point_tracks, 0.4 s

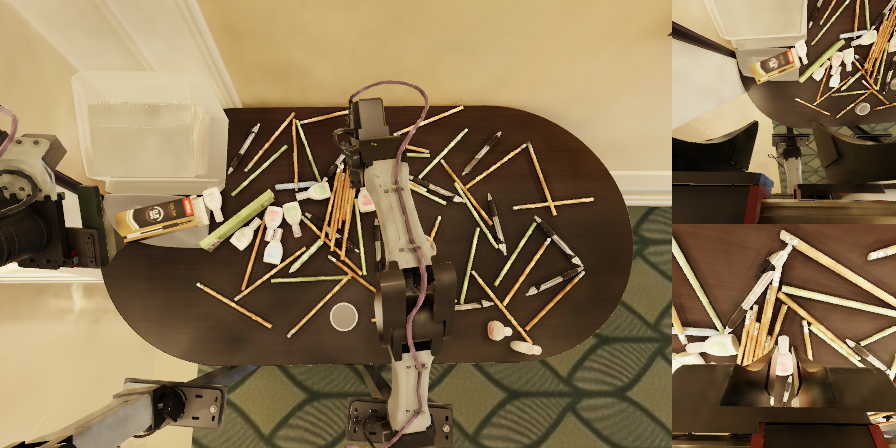R 63 -100 838, -5 -11 99, 99 -16 3, 23. L -354 20 529, 5 -24 97, 100 6 -3, 87. Camera 822, 0 -24 -97
0: (371.6, 178.9, 0.719)
1: (354.6, 180.8, 0.838)
2: (373.3, 177.8, 0.839)
10: (9.6, 267.8, 0.413)
11: (122.3, 240.1, 0.528)
12: (48.4, 235.6, 0.531)

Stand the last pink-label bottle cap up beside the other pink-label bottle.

0: (370.7, 180.5, 0.728)
1: (354.1, 182.8, 0.847)
2: (372.2, 180.0, 0.848)
10: (9.6, 267.9, 0.413)
11: (122.3, 240.2, 0.528)
12: (48.4, 235.7, 0.531)
